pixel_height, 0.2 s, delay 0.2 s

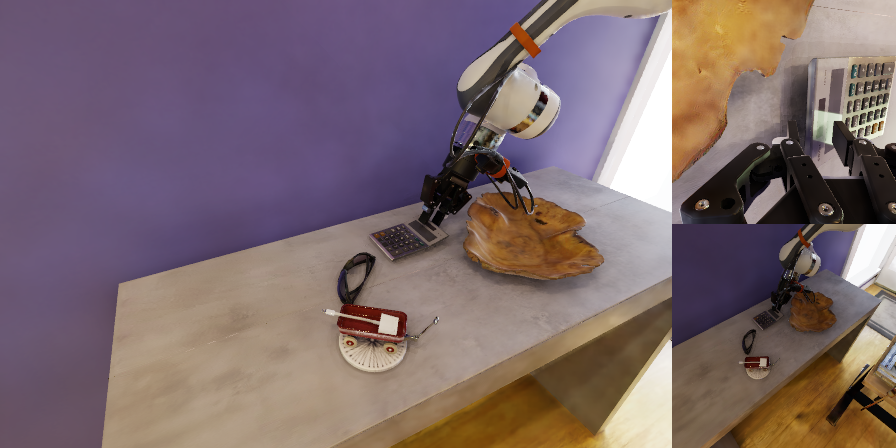R 198 423 666, -46 86 -24, -78 -51 -35, 34. Camera 453, -2 54 84, 100 3 0

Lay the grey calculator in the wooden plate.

R424223023503501499501
